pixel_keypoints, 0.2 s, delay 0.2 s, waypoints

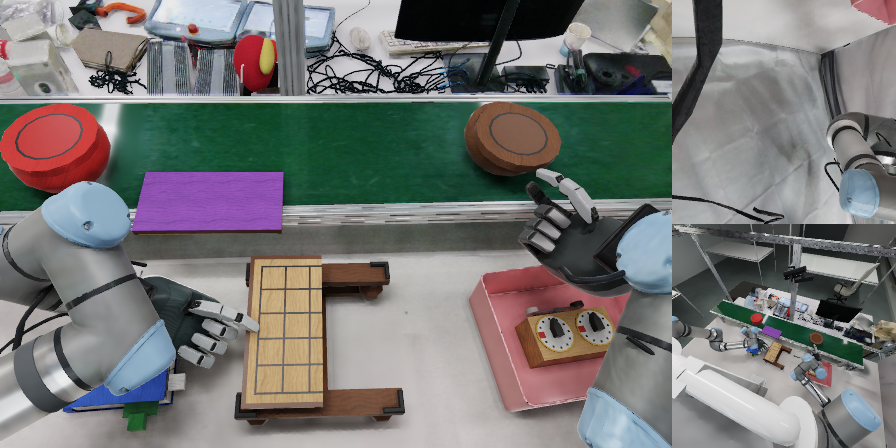R 322 -68 686, -21 -92 34, 2 35 94, 31, tips -35 105 202, -34 153 202, -24 122 123, -45 121 109, -64 116 91. L -125 164 687, 99 -9 6, -2 45 89, 13, tips 40 114 192, 37 143 194, 26 121 120, 47 120 105, 66 113 87. Camera 623, 5 -53 -85

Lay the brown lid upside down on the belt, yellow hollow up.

R713547515703431523689451515 L346665500422654492421650509t500500500i500499500
